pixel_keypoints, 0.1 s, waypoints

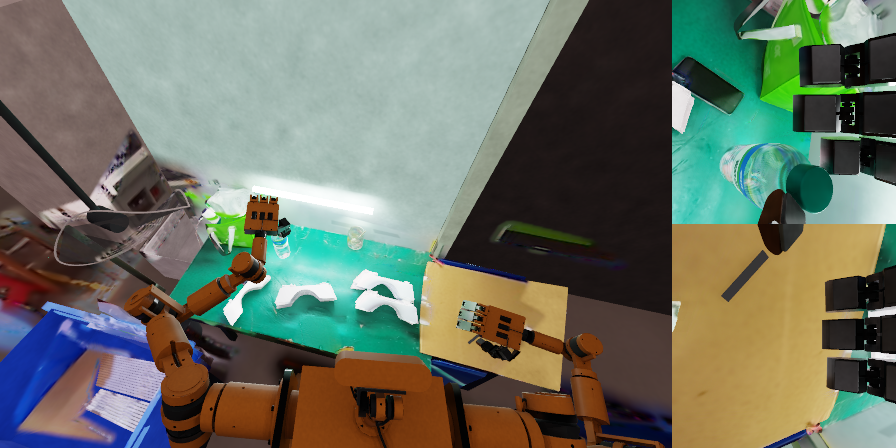R 546 433 1153, 15 46 87, 30 82 -49, 51, tips -132 -51 133, -151 -109 131, -129 -138 129, -106 -164 116. L -253 19 1219, -6 65 76, -77 -51 38, 21, tips -131 63 127, -134 104 117, -91 113 118, -68 138 108. Camera 1258, 1 -63 -78

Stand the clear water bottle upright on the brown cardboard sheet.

R639644497626642494632665498i500500500m500500500r500500500 L444480486445507486450513490t500500500i500500500m501499500r501499500
